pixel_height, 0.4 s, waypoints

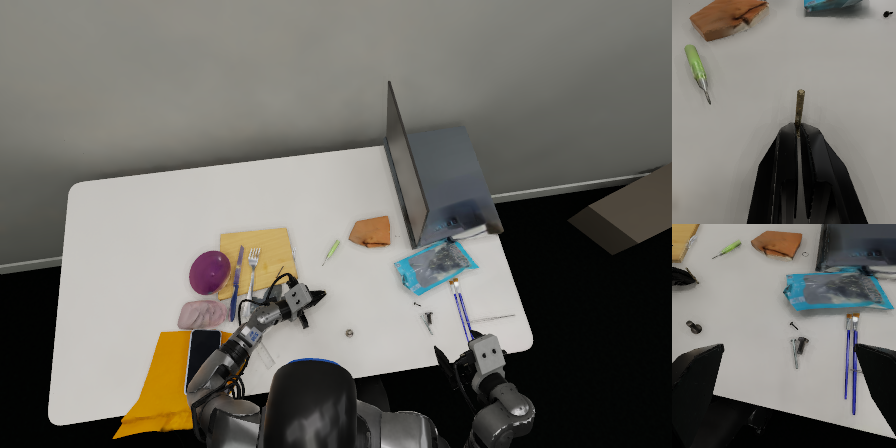R 255 825 77, -33 60 73, 93 6 37, 82. L -23 1003 212, 81 39 43, 47 0 -89, 3. Camera 1020, 1 93 38, 100 -1 0

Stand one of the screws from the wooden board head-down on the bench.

R456342194 L322296014498500501522
